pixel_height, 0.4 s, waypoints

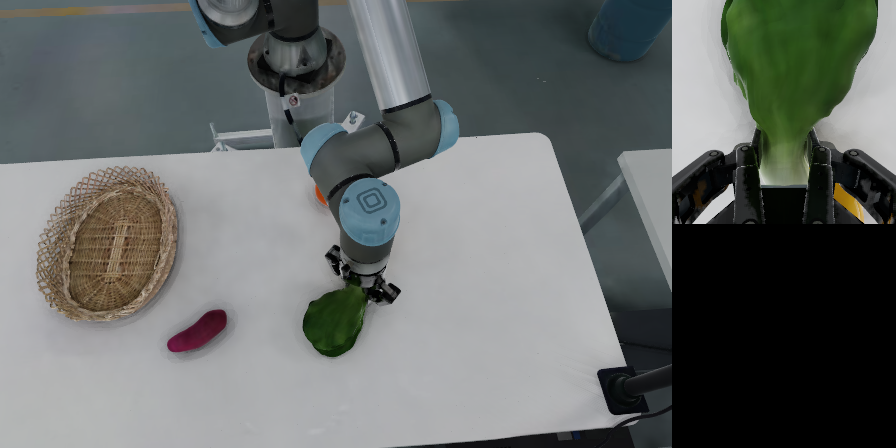R 44 839 301, 0 100 0, -79 0 62, 40. Camera 864, 0 89 46, 100 0 0

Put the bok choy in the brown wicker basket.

R359274105500500500460
